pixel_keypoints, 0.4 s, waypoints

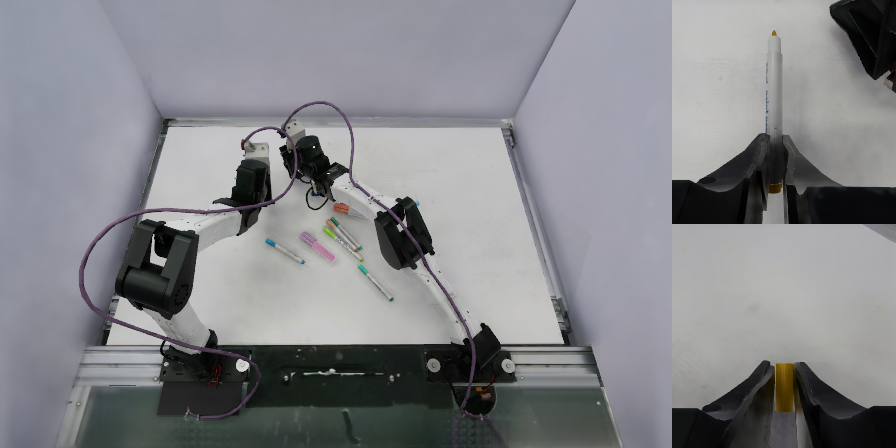R -138 -185 1143, -57 -43 70, 79 -53 32, 11. L -201 -94 1050, -3 -44 90, 100 -2 3, 11. Camera 954, 1 -50 -87

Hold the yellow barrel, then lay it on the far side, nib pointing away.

R474431504450415506456410503 L419476501430448501423448501
